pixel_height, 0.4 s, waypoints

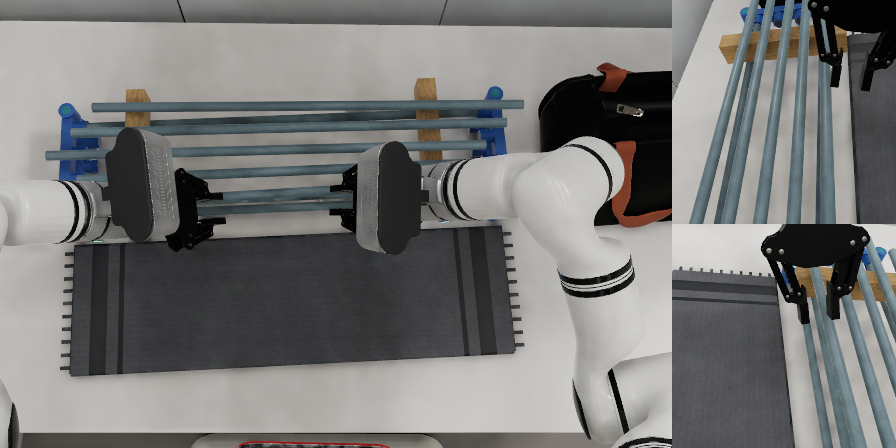R 24 810 237, -55 81 18, 2 -21 98, 20. L -128 810 225, 52 82 24, 13 20 -97, 21. Camera 981, 2 97 25, 100 -2 0

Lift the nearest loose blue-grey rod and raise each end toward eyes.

R339187162505495478499 L207196162503502522499
